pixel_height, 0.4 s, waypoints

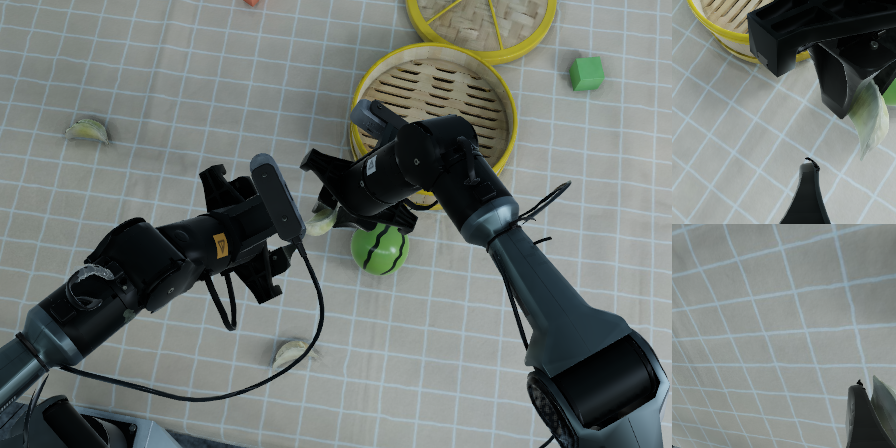R -5 891 307, -46 89 2, 81 43 -40, 22. L -64 822 268, 43 80 42, 42 24 -87, 54. Camera 1017, 0 95 31, 100 0 0

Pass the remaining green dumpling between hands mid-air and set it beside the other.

R329205130502500501478 L282224195503505499501
